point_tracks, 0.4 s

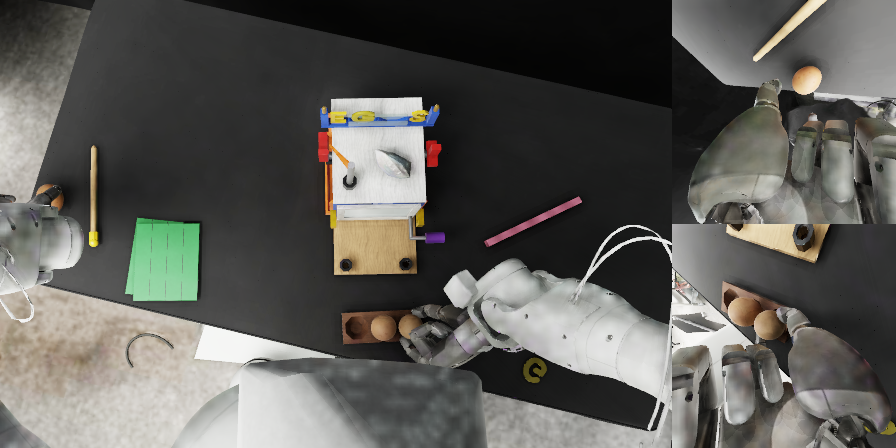R 131 176 959, -66 -20 72, 43 -89 14, 36, tips -48 -73 198, -46 -119 199, -24 -78 96, -5 -82 91, 16 -87 80. L -522 -42 962, 3 -23 97, -98 20 8, 70, tips -54 56 200, -53 139 200, -25 77 99, -5 79 94, 14 83 85. Camera 1012, 0 -15 -99
0: (469.1, 350.9, 0.873)
1: (404.8, 340.1, 0.955)
2: (417.8, 310.7, 0.963)
3: (-0.048, -0.073, 0.198)
4: (-0.046, -0.119, 0.199)
5: (-0.024, -0.078, 0.096)
6: (-0.005, -0.082, 0.091)
7: (0.016, -0.087, 0.080)
10: (-7.6, 214.6, 0.845)
11: (11.9, 205.0, 0.965)
12: (60.3, 194.3, 0.958)
13: (-0.054, 0.056, 0.200)
14: (-0.053, 0.139, 0.200)
15: (-0.025, 0.077, 0.099)
16: (-0.005, 0.079, 0.094)
17: (0.014, 0.083, 0.085)

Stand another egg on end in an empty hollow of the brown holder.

0: (468.5, 350.3, 0.877)
1: (406.0, 336.4, 0.961)
2: (416.1, 313.5, 0.967)
4: (-0.046, -0.120, 0.200)
10: (-7.6, 214.7, 0.845)
11: (11.4, 205.3, 0.965)
12: (60.8, 194.4, 0.958)
